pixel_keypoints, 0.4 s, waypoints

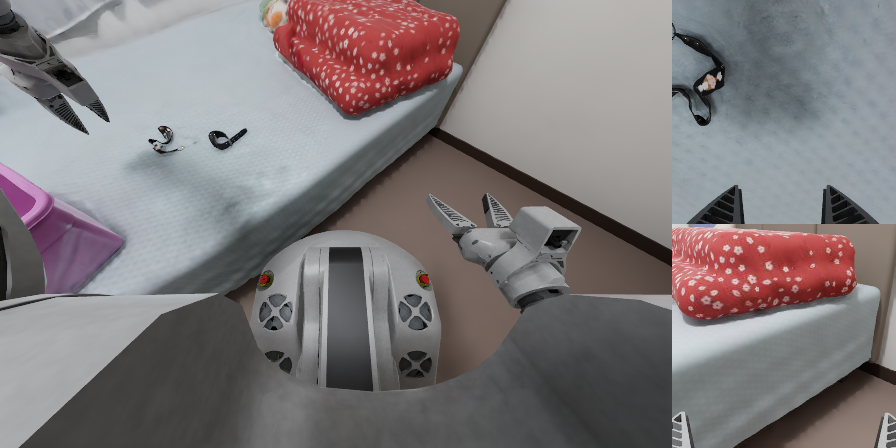R 283 -58 436, 0 -68 74, 100 -1 -1, 119. L -675 -282 521, -44 25 87, -41 80 -44, 51. Base. Head 0 62. Camera 482, 0 -46 -89

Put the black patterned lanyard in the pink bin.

R652519500 L281308706292364672313342666 B500500500 E500499
